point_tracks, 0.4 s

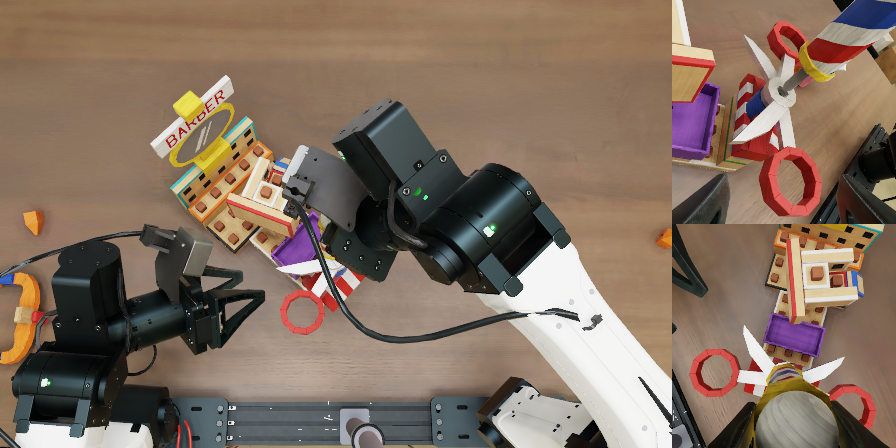R 3 -1 618, -44 3 90, 44 -87 25, 36. L -111 78 694, 81 -23 55, 59 37 -72, 53. Camera 896, 1 -29 -96
0: (398.3, 219.2, 0.511)
1: (327.2, 245.9, 0.612)
2: (349.5, 201.5, 0.625)
10: (147.6, 319.9, 0.628)
11: (259.6, 302.0, 0.667)
12: (230.8, 274.9, 0.720)

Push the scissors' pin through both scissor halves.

0: (396.2, 221.4, 0.516)
1: (330.2, 241.3, 0.619)
2: (346.0, 210.0, 0.629)
10: (147.5, 319.8, 0.628)
11: (259.7, 302.0, 0.667)
12: (230.5, 274.5, 0.720)
